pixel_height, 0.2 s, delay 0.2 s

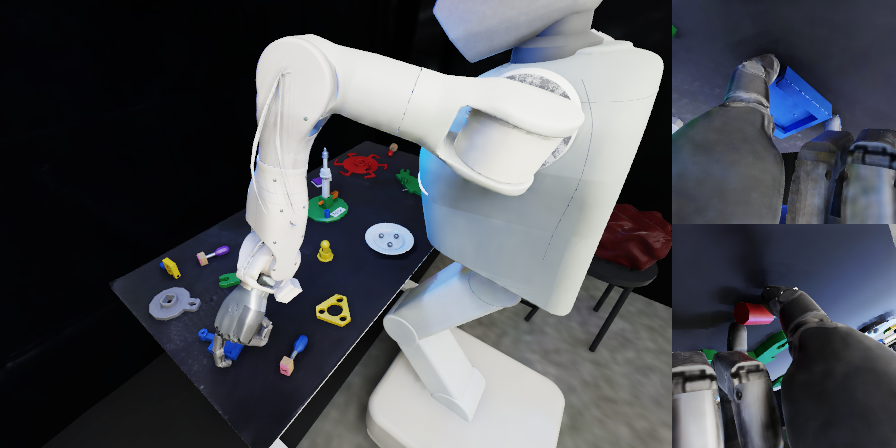R 418 610 1011, -25 93 -27, 74 0 -67, 27, tips -47 -76 201, -45 -113 201, -26 -75 100, -5 -78 93, 13 -85 83. L -199 610 363, -1 100 0, -30 0 -95, 63, tips -51 61 199, -52 136 200, -25 77 99, -4 79 94, 15 84 84. Camera 622, 0 62 79, 100 0 0

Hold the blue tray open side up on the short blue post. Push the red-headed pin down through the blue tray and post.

R447186012499501499499 L242345014501500501493t501502500i501498500
